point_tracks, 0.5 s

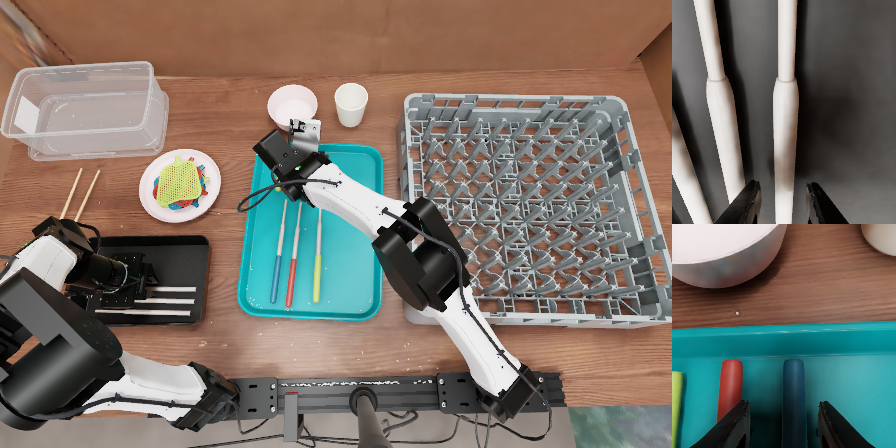R -64 -148 852, 5 -38 92, 100 8 -2, 30. L -383 132 769, 18 34 92, 0 -94 34, 23. Camera 793, -1 -33 -94
0: (301.1, 172.5, 0.741)
1: (297.4, 158.6, 0.853)
2: (319.1, 160.3, 0.852)
10: (107.7, 275.6, 0.658)
11: (153.1, 277.3, 0.776)
12: (149.4, 298.1, 0.762)

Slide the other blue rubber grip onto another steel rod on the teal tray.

0: (303.3, 179.1, 0.762)
1: (300.2, 165.8, 0.875)
2: (321.7, 167.3, 0.873)
10: (112.8, 277.3, 0.672)
11: (156.8, 279.2, 0.790)
12: (153.2, 299.7, 0.774)
